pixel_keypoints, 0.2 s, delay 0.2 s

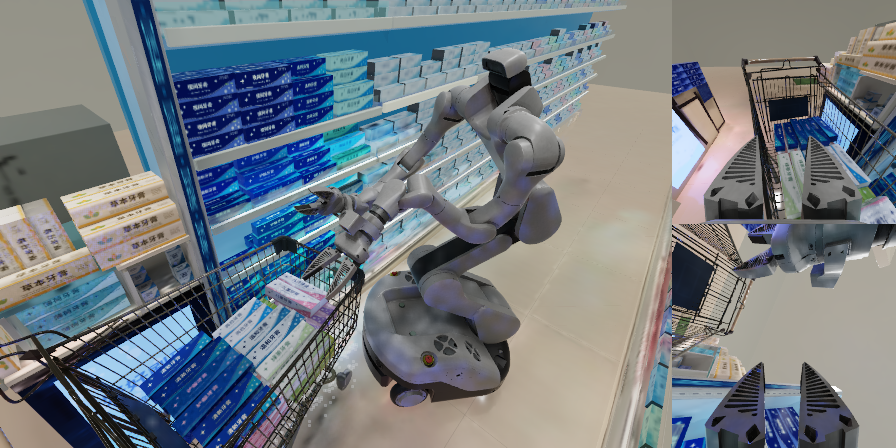R -93 -73 993, -52 -1 -85, 61 -70 -37, 66. L -48 161 858, -66 72 -22, -67 -42 61, 85. Base. Camera 1527, 0 -83 -56

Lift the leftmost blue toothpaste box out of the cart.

R491468500461481502479447498 L511541500469575503496609497 B518508492
